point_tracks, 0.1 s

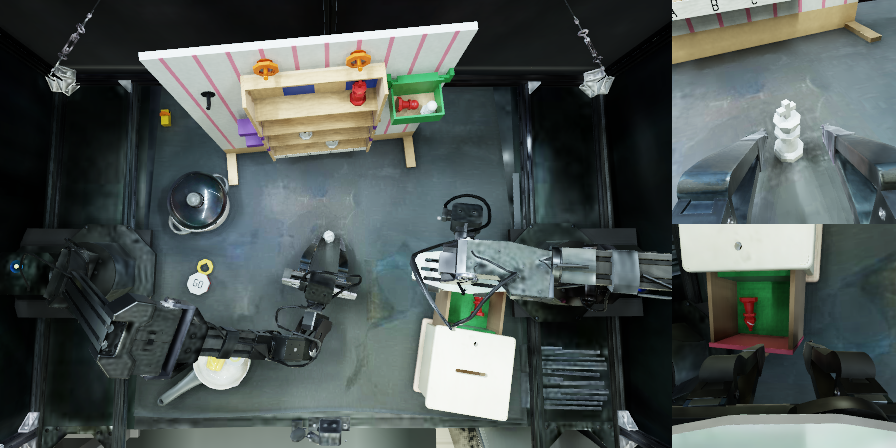R 217 107 713, 22 27 94, -96 -10 25, 36. L -12 37 828, 22 -92 34, 97 23 -1, 39. Camera 855, 1 -11 -99
0: (461.9, 273.0, 0.600)
1: (472.7, 285.4, 0.706)
2: (440.6, 280.9, 0.720)
10: (316.7, 297.5, 0.788)
11: (343.8, 244.7, 0.828)
12: (316.4, 238.2, 0.828)

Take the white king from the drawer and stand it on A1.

0: (461.8, 272.9, 0.600)
1: (472.8, 285.3, 0.706)
2: (440.4, 280.9, 0.720)
10: (314.8, 292.4, 0.789)
11: (341.6, 239.6, 0.829)
12: (314.1, 233.4, 0.829)
